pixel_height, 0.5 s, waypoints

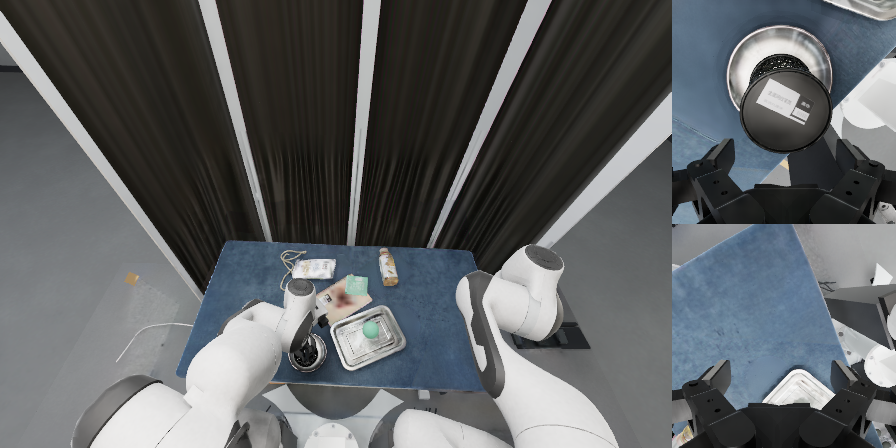R 414 804 324, 0 100 1, -47 1 -88, 85. L -114 1011 313, -10 98 -16, 60 -7 -79, 85. Camera 1133, 1 77 64, 100 -1 0

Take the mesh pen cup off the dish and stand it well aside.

R479320329500500500500 L298352082498500500500
